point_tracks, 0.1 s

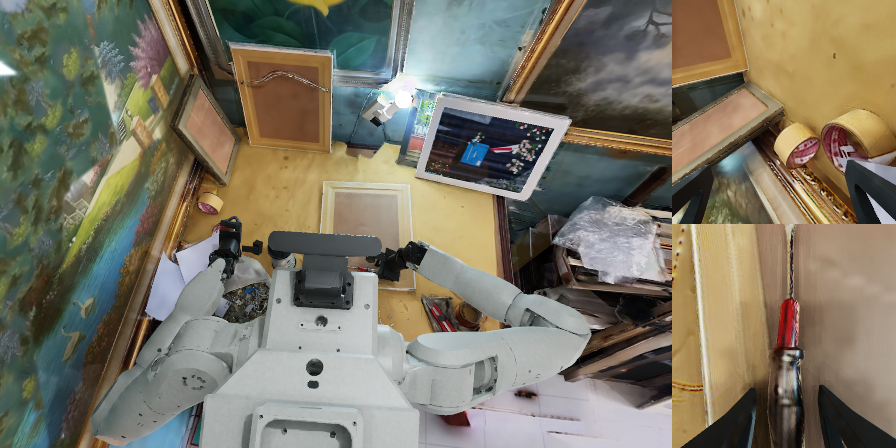R 147 167 1384, -51 34 79, 17 -86 48, 41. L -344 20 1320, -4 -52 85, -17 85 51, 89. Camera 1325, 1 -49 -87
0: (398.7, 262.0, 1.289)
1: (376.2, 278.8, 1.369)
2: (378.3, 263.1, 1.398)
10: (227.5, 250.2, 1.217)
11: (234.0, 243.0, 1.347)
12: (235.1, 216.0, 1.292)

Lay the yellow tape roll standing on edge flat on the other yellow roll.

0: (398.6, 261.9, 1.289)
1: (376.2, 278.9, 1.369)
2: (378.4, 263.0, 1.399)
10: (225.3, 246.9, 1.222)
11: (231.1, 239.7, 1.352)
12: (232.2, 212.8, 1.296)
